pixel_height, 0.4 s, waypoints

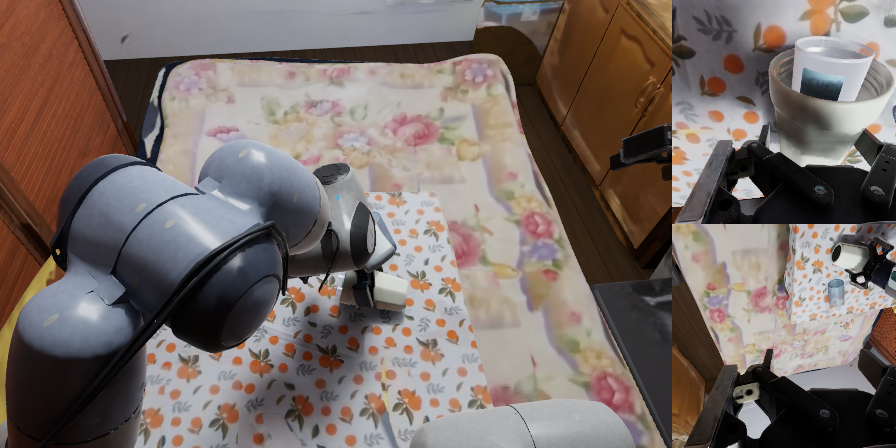R 424 500 496, -29 85 43, -96 -29 -7, 88. L 84 914 549, 27 96 -6, 19 1 98, 88. Camera 958, 0 78 62, 100 0 0

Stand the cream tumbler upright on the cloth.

R637169458500499499500 L377291031501500496500
